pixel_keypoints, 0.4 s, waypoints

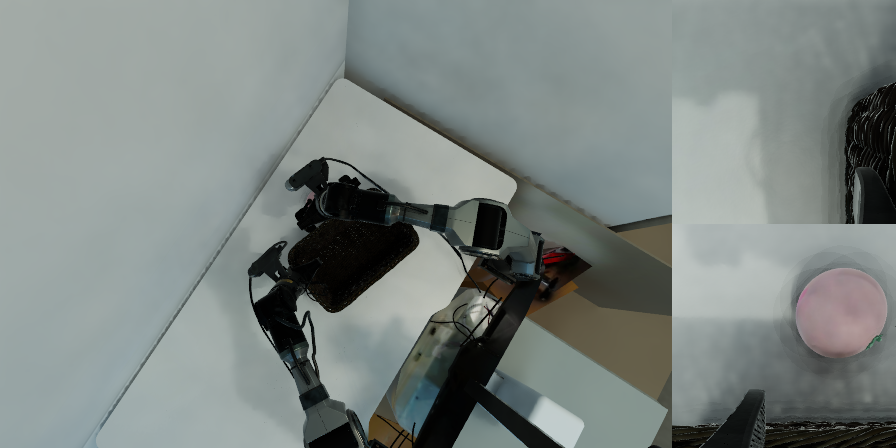R -28 -48 932, -16 -4 99, 78 -62 10, 100. L -90 121 966, 12 -17 98, 75 -63 -20, 17. Camera 1070, 0 -13 -99

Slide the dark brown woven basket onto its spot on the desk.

R495469500 L436671474449630479444639475
